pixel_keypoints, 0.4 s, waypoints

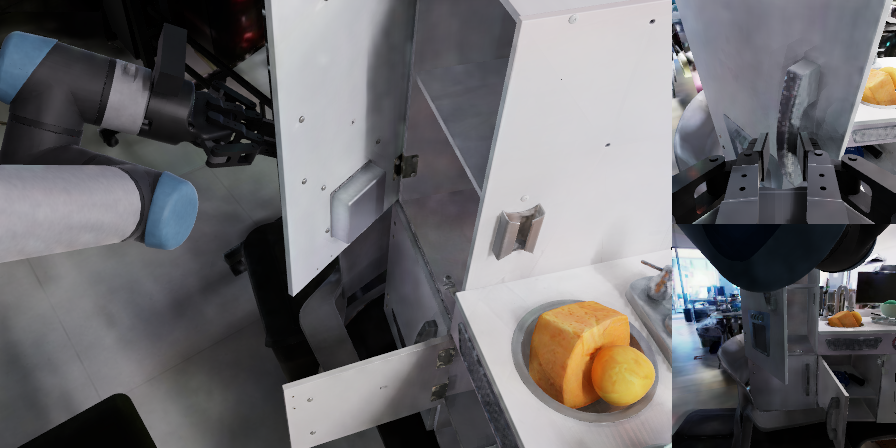R -73 -100 857, 90 22 38, 11 73 -68, 24. Camera 807, 0 -68 -74

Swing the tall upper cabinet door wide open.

R327296535425329524422368522
